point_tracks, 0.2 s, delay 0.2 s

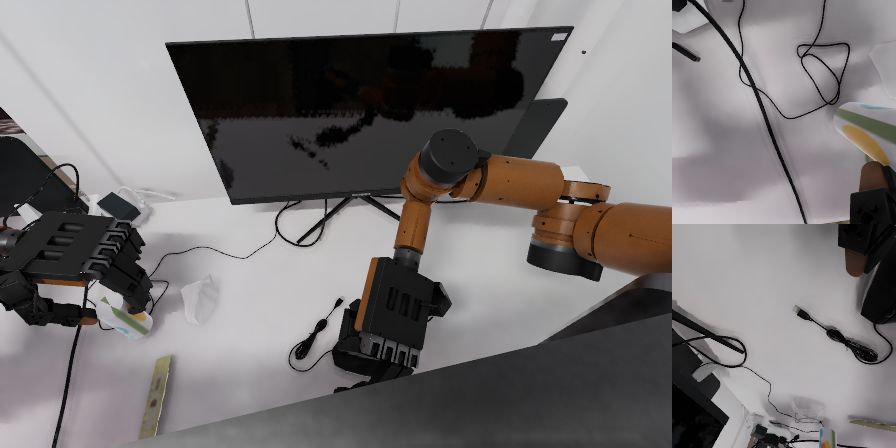R 55 219 615, -43 33 84, 68 -49 54, 116, tips -93 -57 161, -153 -180 143, -129 -202 140, -37 -90 43, -19 -109 35. L -413 157 593, -1 83 55, 81 -32 49, 37, tips -93 73 150, -107 128 148, -75 137 147, -37 91 42, -19 109 35. Base. Head -12 55. Camera 705, 0 -58 -82
0: (402.3, 335.6, 0.514)
1: (340.9, 363.8, 0.578)
2: (386.0, 315.0, 0.652)
3: (-0.093, -0.057, 0.161)
4: (-0.153, -0.180, 0.143)
5: (-0.129, -0.202, 0.140)
6: (-0.037, -0.090, 0.043)
7: (-0.019, -0.109, 0.035)
10: (85.7, 258.9, 0.526)
11: (130.7, 302.1, 0.607)
12: (95.1, 316.1, 0.579)
13: (-0.093, 0.073, 0.150)
14: (-0.107, 0.128, 0.148)
15: (-0.075, 0.137, 0.147)
16: (-0.037, 0.091, 0.042)
17: (-0.019, 0.109, 0.035)
base: (0.000, 0.000, 0.000)
head: (-0.211, 0.958)

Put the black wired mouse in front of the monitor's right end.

0: (399.7, 337.9, 0.528)
1: (340.1, 364.9, 0.592)
2: (384.1, 317.4, 0.665)
4: (-0.153, -0.180, 0.142)
7: (-0.019, -0.109, 0.034)
10: (82.4, 267.4, 0.523)
11: (127.8, 309.4, 0.604)
12: (93.2, 323.5, 0.576)
13: (-0.094, 0.073, 0.150)
14: (-0.107, 0.128, 0.147)
15: (-0.076, 0.138, 0.147)
